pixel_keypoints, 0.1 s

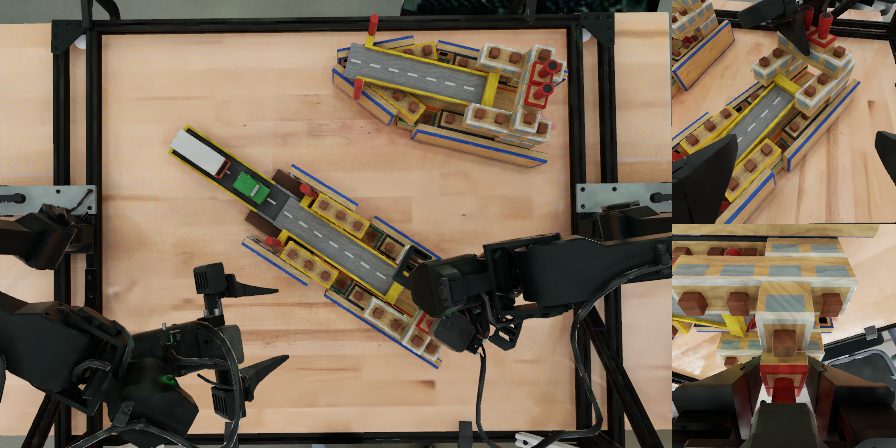R 144 128 692, -27 44 86, 85 53 -1, 31. L -80 130 606, 81 -11 57, 16 98 -5, 79. Camera 851, 0 -2 -100

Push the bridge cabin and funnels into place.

R632581498585617499595628499 L345687500444711500431591500
